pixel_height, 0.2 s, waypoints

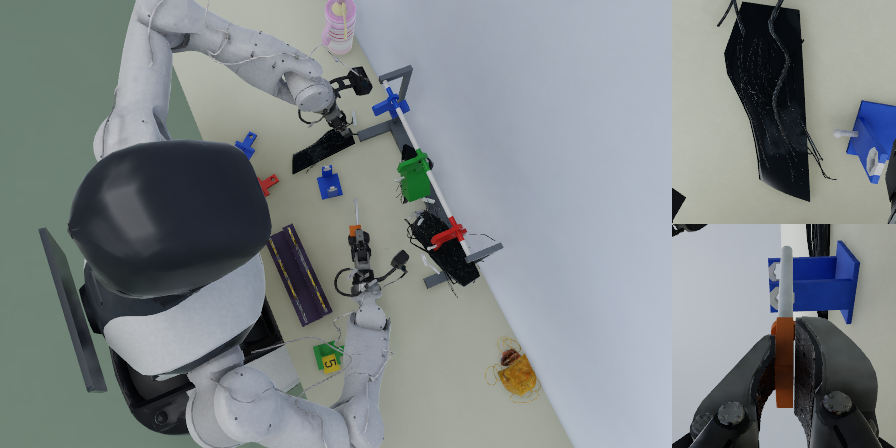R 70 1254 305, -8 8 99, 2 100 -8, 8. L 18 1159 602, 33 93 15, 42 0 -91, 100. Camera 1330, 1 97 25, 100 -1 0

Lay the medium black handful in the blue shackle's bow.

R359232076500500500492 L337120137494498511501
